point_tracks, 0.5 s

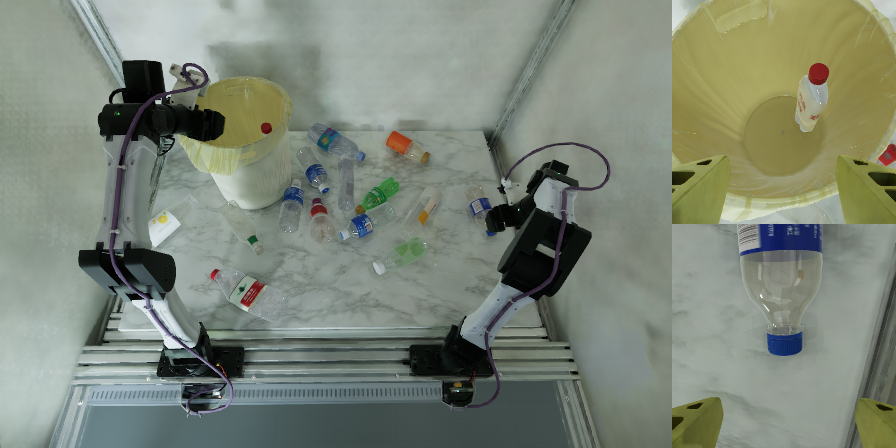R 463 3 1006, -5 33 94, 99 -12 9, 68. L -290 -236 822, 27 -29 92, 93 32 -17, 54. Camera 963, 1 -51 -86
0: (528.5, 209.0, 0.893)
1: (489.6, 227.2, 1.002)
2: (520.1, 223.4, 1.010)
10: (169.9, 120.0, 0.712)
11: (221.0, 123.0, 0.816)
12: (192.2, 114.2, 0.828)

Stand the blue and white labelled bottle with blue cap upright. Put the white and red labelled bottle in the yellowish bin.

0: (525.5, 210.7, 0.899)
1: (486.5, 226.1, 1.011)
2: (516.9, 221.7, 1.019)
10: (170.0, 120.0, 0.712)
11: (221.2, 123.1, 0.816)
12: (192.3, 114.2, 0.828)
